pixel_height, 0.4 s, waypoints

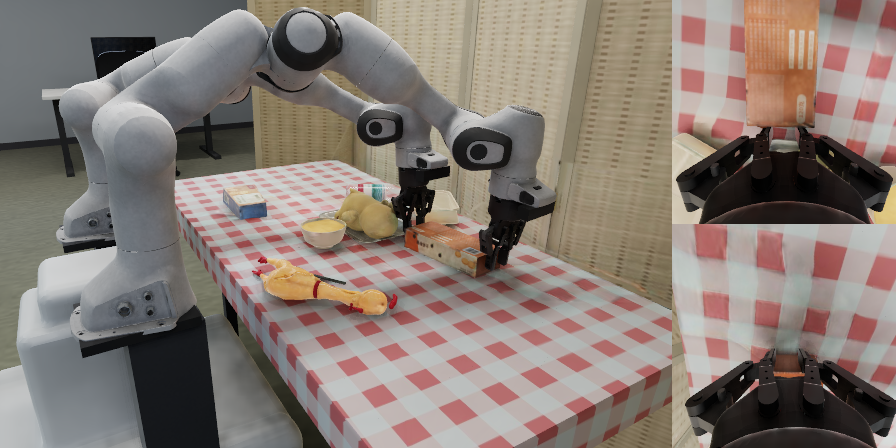R 353 466 1002, -4 100 6, -80 0 -60, 36. L 197 457 1192, 4 100 -8, -80 -1 -60, 36. Camera 501, 0 35 94, 100 1 0

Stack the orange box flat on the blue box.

R487255041501501501499 L420229041501500500501
